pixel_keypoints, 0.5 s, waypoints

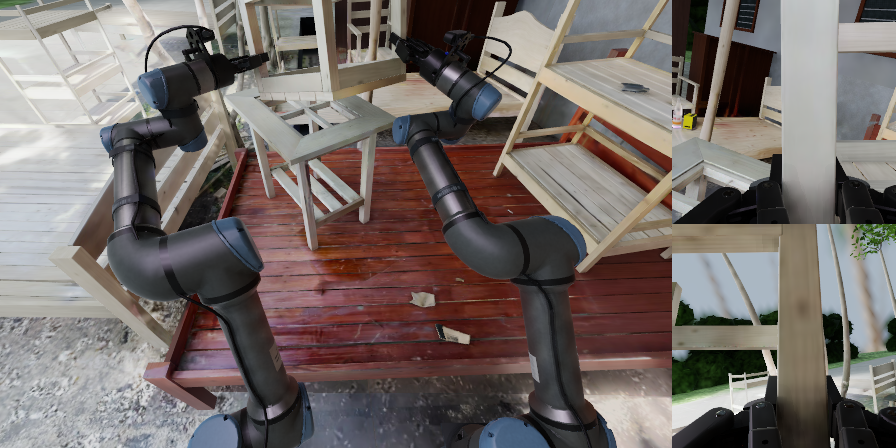R 167 -506 781, -67 -70 24, 68 -45 58, 30. L -209 -463 802, 66 -55 52, 73 27 -63, 30. Camera 952, -3 -69 -73

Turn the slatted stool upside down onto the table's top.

R565320621537277602541274576 L380316591415290584411288556
